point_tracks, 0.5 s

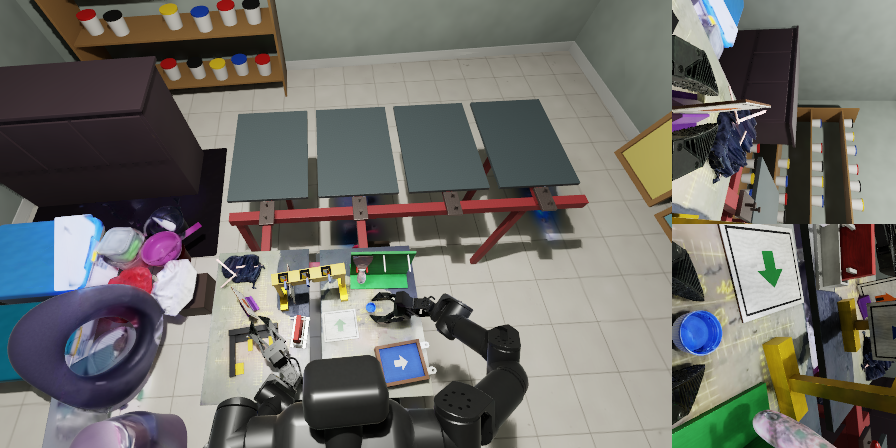R 143 341 1335, -79 15 59, 18 -86 47, 60. L -302 365 1243, -61 -68 40, 79 -55 28, 27. Camera 1351, -2 -48 -88
0: (398.0, 307.9, 1.264)
1: (369.9, 317.7, 1.316)
2: (372.5, 298.4, 1.353)
10: (273.2, 346.6, 1.195)
11: (261.6, 316.4, 1.250)
12: (250.9, 324.2, 1.237)

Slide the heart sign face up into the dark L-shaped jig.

0: (401.0, 307.2, 1.244)
1: (372.3, 317.6, 1.295)
2: (375.0, 297.4, 1.334)
10: (273.2, 346.6, 1.195)
11: (261.6, 316.4, 1.250)
12: (250.8, 324.3, 1.237)
